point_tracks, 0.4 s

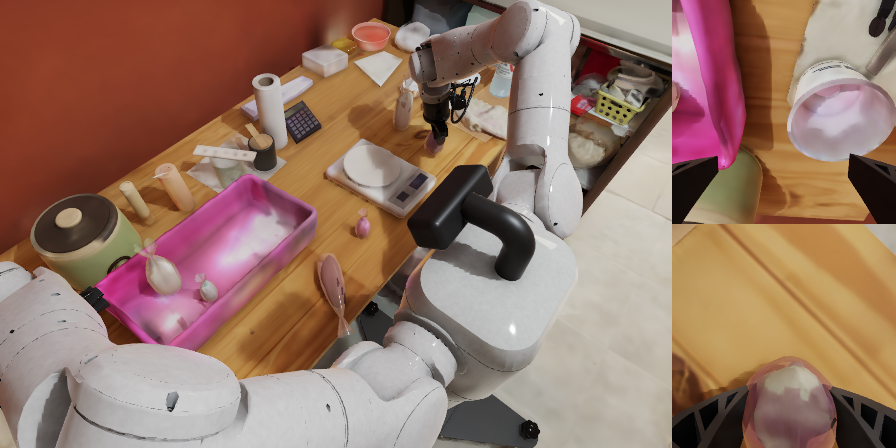R 293 -250 1176, 25 56 79, 8 80 -59, 40. L -453 186 684, -34 34 88, -58 66 -48, 89. Camera 868, 0 -59 -81
0: (433.2, 106.3, 1.081)
1: (433.6, 131.8, 1.194)
2: (438.1, 145.7, 1.158)
10: (49.9, 325.0, 0.578)
11: (40.1, 359.2, 0.658)
12: (97.8, 308.8, 0.710)

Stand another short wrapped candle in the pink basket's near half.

0: (435.5, 98.2, 1.060)
1: (436.2, 126.0, 1.170)
2: (440.1, 137.4, 1.141)
10: (49.9, 324.9, 0.578)
11: (40.0, 359.2, 0.657)
12: (97.9, 308.7, 0.710)
